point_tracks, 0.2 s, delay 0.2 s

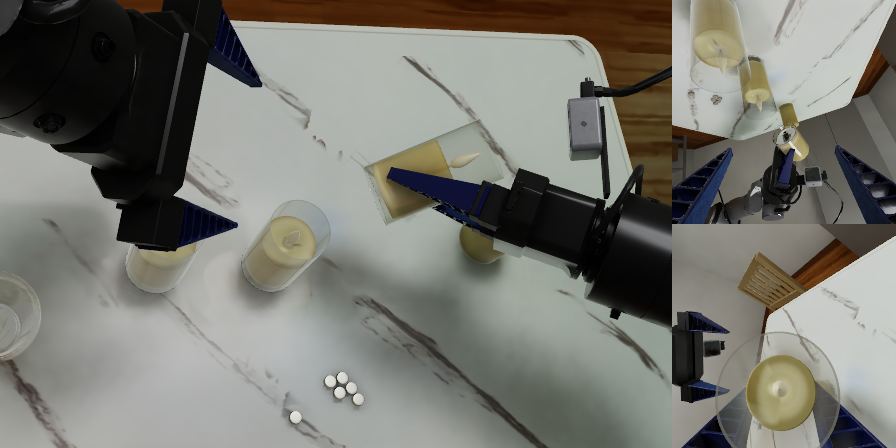R 55 -35 680, -90 -39 21, 18 12 98, 51. L -71 -52 599, 41 21 89, 15 -98 16, 103. Camera 716, 32 -33 -89
0: (545.7, 238.6, 0.655)
1: (400.0, 172.5, 0.645)
2: (408.8, 187.3, 0.715)
10: (128.9, 92.0, 0.493)
11: (250.1, 68.8, 0.609)
12: (220.5, 235.0, 0.589)

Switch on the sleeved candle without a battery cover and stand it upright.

0: (541.6, 258.1, 0.657)
1: (401.9, 202.6, 0.694)
2: (414.4, 203.4, 0.720)
10: (133.8, 123.8, 0.494)
11: (255.3, 106.4, 0.612)
12: (181.2, 260.4, 0.599)
